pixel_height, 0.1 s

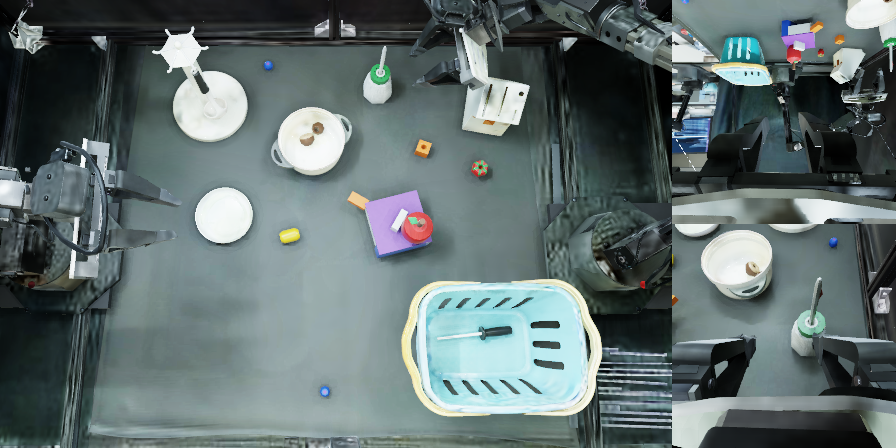R 137 718 414, -73 68 -8, -6 6 100, 47. L -199 560 126, 89 45 -1, 0 0 100, 31. Camera 850, 0 98 21, 100 0 0

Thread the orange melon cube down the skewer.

R430101139491498488501 L167218290500500500500
